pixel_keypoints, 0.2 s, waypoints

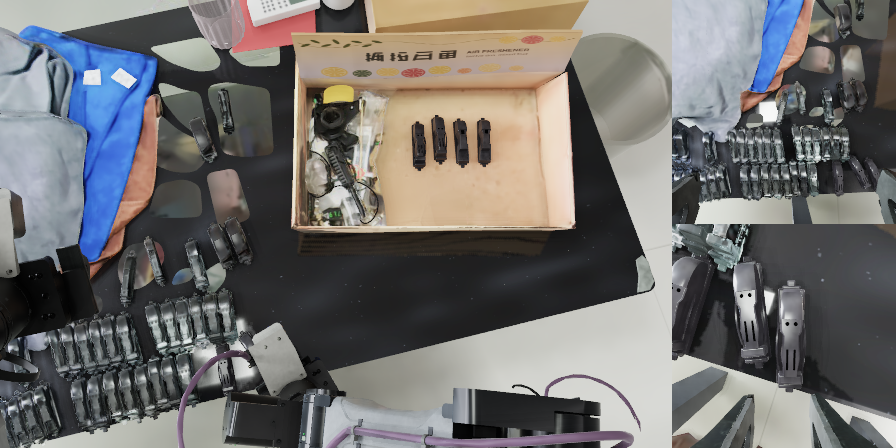R -69 219 916, -23 -9 97, 85 -50 15, 28. L -303 53 651, -9 -21 97, 98 -21 5, 90. Camera 1005, 0 -27 -96

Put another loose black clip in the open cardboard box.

R470777501443740502469716500 L151641500
